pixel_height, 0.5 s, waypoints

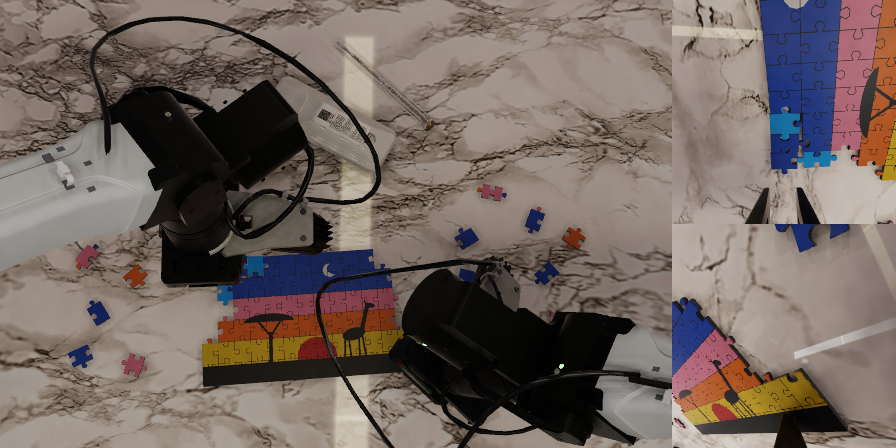R 82 843 153, -44 88 20, 69 47 -55, 0. L -99 820 245, 3 100 0, 4 0 -100, 16. Camera 859, 2 95 32, 100 -2 0

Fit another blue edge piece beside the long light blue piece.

R417354011500503495500 L205261022499499504499
